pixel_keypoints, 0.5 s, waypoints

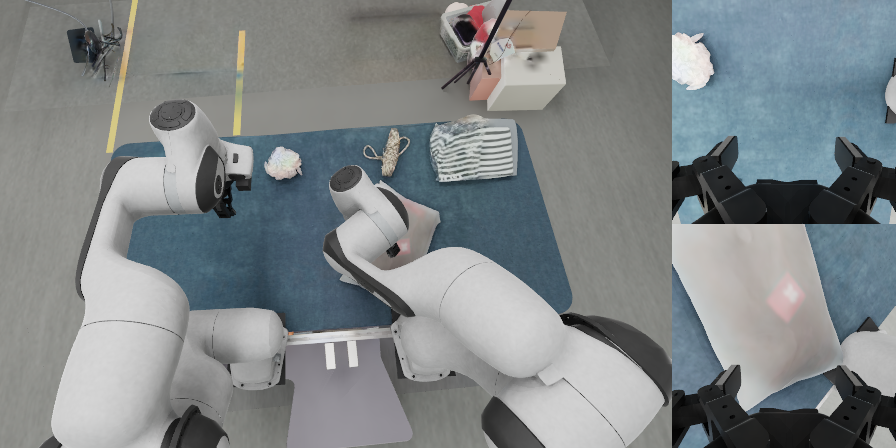R 120 58 926, 31 45 84, 68 50 -53, 85. L -256 -70 828, -1 30 95, 2 95 -30, 85. Camera 1075, 0 -31 -95

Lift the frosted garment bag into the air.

R509535579511553564541568564
